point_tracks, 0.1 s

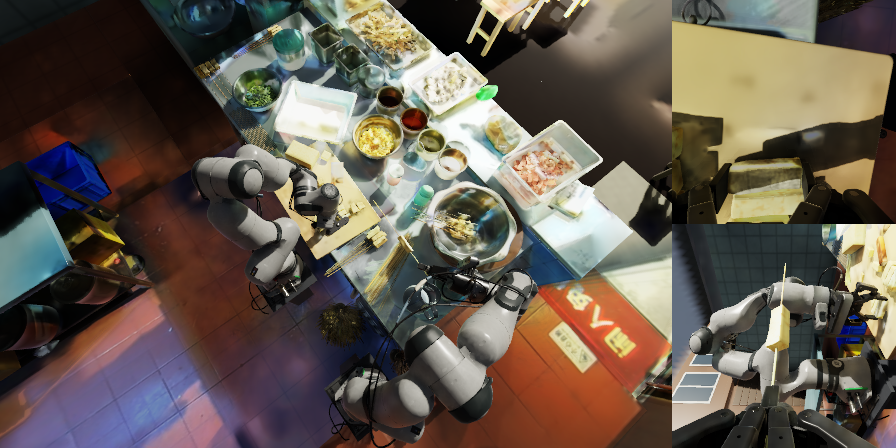R 305 152 1103, -92 -38 12, 0 31 95, 2. L -58 9 1472, -10 38 92, -78 55 -31, 65. Camera 1440, 0 -30 -95
0: (453.6, 280.0, 1.089)
1: (422.0, 266.0, 1.093)
2: (420.4, 267.1, 1.114)
10: (325.5, 215.7, 1.362)
11: (316.7, 230.8, 1.459)
12: (330.7, 221.0, 1.486)

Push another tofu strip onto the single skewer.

0: (453.6, 279.9, 1.089)
1: (422.0, 266.0, 1.094)
2: (420.5, 267.0, 1.113)
10: (325.2, 214.6, 1.349)
11: (316.3, 230.0, 1.446)
12: (330.5, 220.1, 1.473)
